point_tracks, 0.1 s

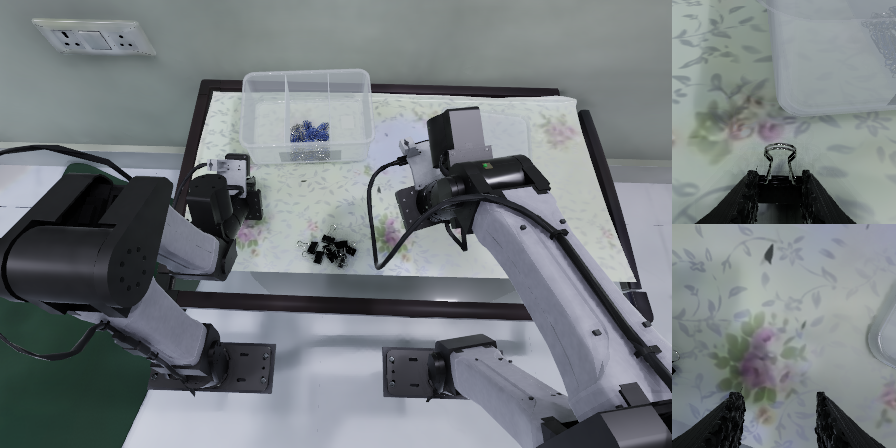R 137 -28 602, -10 4 99, 95 -29 11, 37. L -187 -88 731, 8 -60 80, 100 7 -4, 23. Camera 662, 0 -38 -93
0: (443.7, 200.0, 0.483)
1: (399.9, 212.5, 0.599)
2: (430.3, 203.3, 0.605)
10: (229.0, 215.2, 0.636)
11: (257.5, 182.7, 0.730)
12: (237.1, 181.3, 0.732)

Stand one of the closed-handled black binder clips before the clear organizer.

0: (443.8, 199.9, 0.483)
1: (400.2, 212.4, 0.599)
2: (430.0, 203.4, 0.605)
10: (228.7, 216.2, 0.640)
11: (252.9, 178.6, 0.727)
12: (235.3, 177.9, 0.728)
